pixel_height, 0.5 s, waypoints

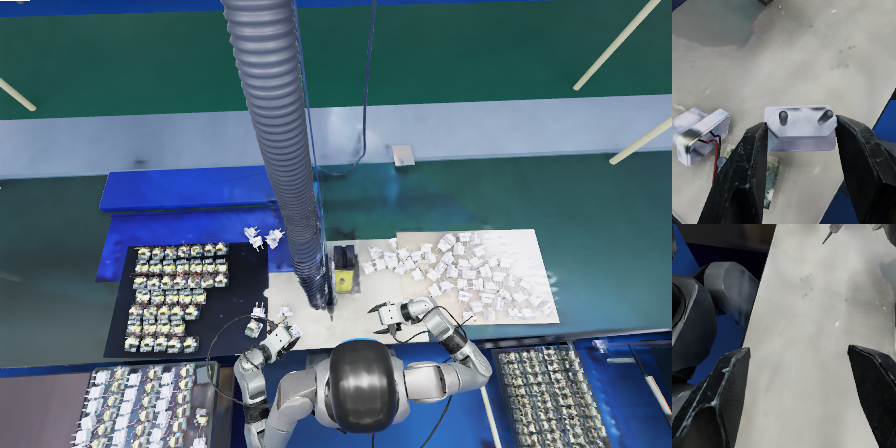R 117 966 90, -78 60 -18, -22 1 97, 54. L -129 994 59, 61 62 50, 64 -1 -77, 35. Camera 1064, 0 92 40, 100 0 0

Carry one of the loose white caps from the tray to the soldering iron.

R373322098500500500499 L321336058500540503465
